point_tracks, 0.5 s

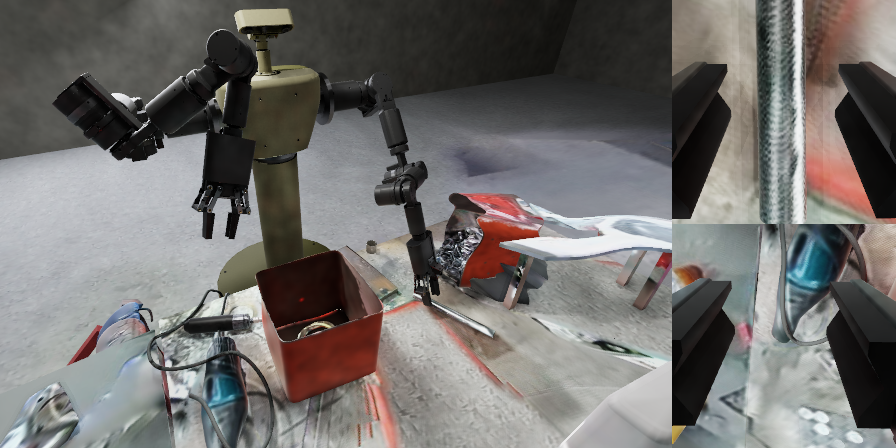R -245 17 743, -19 97 17, 75 3 66, 37. L 288 218 1068, 27 90 35, -63 44 -64, 41. Camera 821, 0 -83 -56
0: (227.1, 175.6, 0.722)
1: (205.8, 232.1, 0.724)
2: (232.1, 232.5, 0.762)
10: (424.2, 262.2, 1.026)
11: (426.7, 302.2, 1.049)
12: (435.9, 290.7, 1.088)

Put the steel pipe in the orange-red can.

0: (227.1, 175.6, 0.722)
1: (205.5, 232.1, 0.723)
2: (232.5, 232.5, 0.762)
10: (423.6, 265.1, 1.032)
11: (426.0, 304.9, 1.055)
12: (435.4, 293.1, 1.095)
